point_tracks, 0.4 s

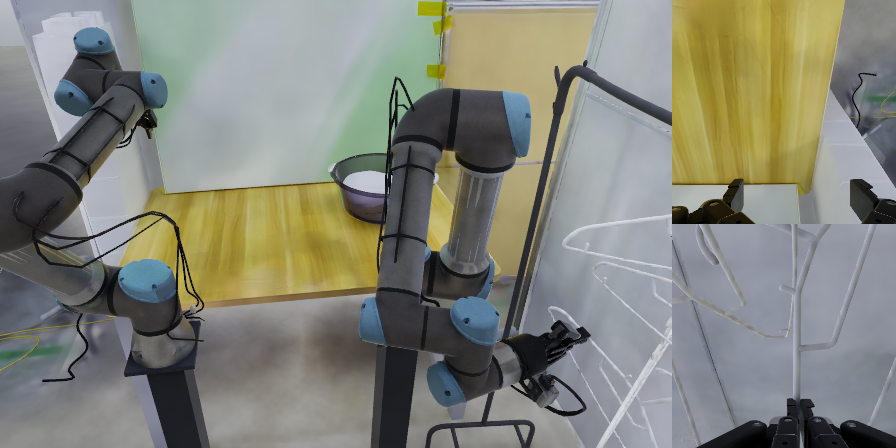R 468 213 895, 92 -20 33, -8 75 66, 5. L -555 -237 1277, -9 52 85, -98 8 -16, 88. Camera 871, 0 -86 -51
0: (530.9, 353.3, 0.855)
1: (583.1, 331.4, 0.886)
2: (577.5, 339.2, 0.903)
10: (119.4, 105.0, 1.174)
11: (111.8, 138.2, 1.268)
12: (153.2, 136.1, 1.285)

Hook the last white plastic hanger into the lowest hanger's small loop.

0: (524.5, 359.1, 0.873)
1: (574.6, 337.3, 0.907)
2: (571.9, 344.9, 0.918)
10: (119.4, 105.0, 1.174)
11: (111.8, 138.2, 1.268)
12: (153.3, 136.1, 1.285)
